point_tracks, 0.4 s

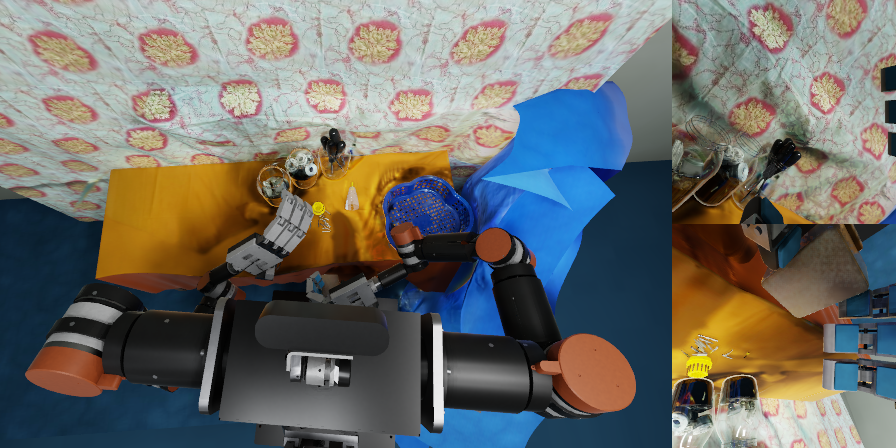R -12 202 1161, -35 -45 82, 93 -2 38, 41, tips -98 -59 140, -111 -128 142, -71 -124 130, -45 -140 127. L -152 -7 1017, 6 -80 60, 35 -54 -77, 117, tips -103 43 145, -142 182 139, -111 196 138, -80 208 137. Camera 1238, 0 -31 -95
0: (346.0, 310.2, 1.062)
1: (323.6, 287.1, 1.149)
2: (340.9, 285.5, 1.172)
3: (-0.098, -0.059, 0.140)
4: (-0.111, -0.128, 0.142)
5: (-0.071, -0.124, 0.130)
6: (-0.045, -0.140, 0.127)
10: (275.6, 257.8, 0.946)
11: (288.4, 207.8, 0.965)
12: (277.3, 234.2, 1.070)
13: (-0.103, 0.043, 0.145)
14: (-0.142, 0.182, 0.139)
15: (-0.111, 0.196, 0.138)
16: (-0.080, 0.208, 0.137)

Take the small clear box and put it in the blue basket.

0: (345.3, 306.7, 1.136)
1: (326.7, 282.3, 1.222)
2: (343.2, 278.2, 1.233)
3: (-0.099, -0.059, 0.140)
4: (-0.111, -0.129, 0.142)
5: (-0.072, -0.125, 0.131)
10: (275.6, 257.8, 0.946)
11: (288.6, 207.6, 0.964)
12: (277.2, 234.3, 1.070)
14: (-0.142, 0.181, 0.139)
15: (-0.111, 0.196, 0.139)
16: (-0.079, 0.207, 0.137)
